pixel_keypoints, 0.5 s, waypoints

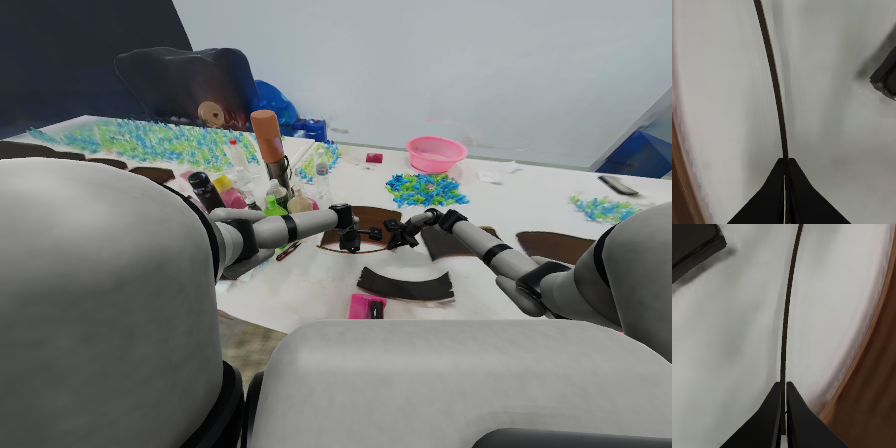R 203 88 745, -56 67 48, -25 -69 67, 3. L 63 102 737, 19 70 69, -9 71 -70, 2. Base. Camera 632, -1 -70 -72

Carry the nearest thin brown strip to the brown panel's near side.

R576509517554541520552538509 L512515514517548517517544507
